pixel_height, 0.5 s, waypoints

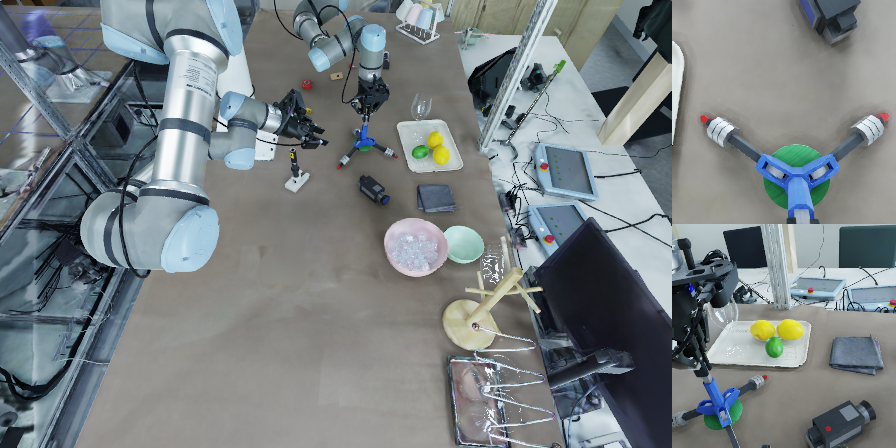R -43 740 865, 76 58 29, 27 12 -96, 46. L 112 840 1087, 0 100 0, -97 0 -24, 12. Camera 1009, 0 82 58, 100 0 0

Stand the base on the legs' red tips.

R323137270500500500501 L366119167501500500523
